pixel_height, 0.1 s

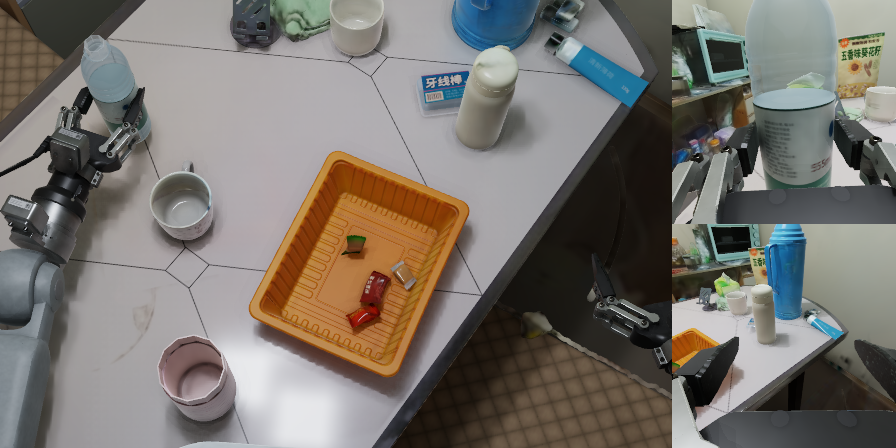R 332 905 349, -17 26 95, 98 0 18, 100. L -288 1011 619, 33 0 95, 95 0 -33, 57. Camera 1132, 0 92 38, 100 0 0

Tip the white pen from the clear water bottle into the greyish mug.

L119087123500500500484
